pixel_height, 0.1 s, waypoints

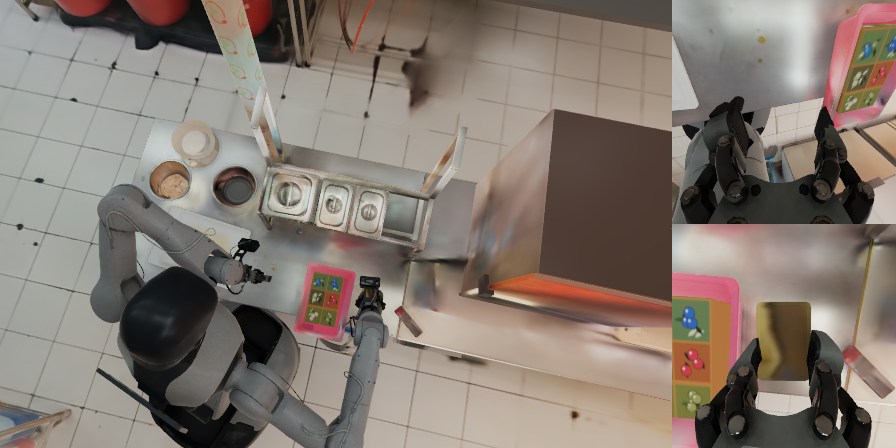R 129 1494 108, 7 82 57, 99 -2 -11, 52. L -270 1441 169, 31 95 4, 93 -30 -20, 73. Camera 1607, 0 97 24, 100 0 0

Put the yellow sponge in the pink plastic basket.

R334289134506450503459 L259277167500500500501
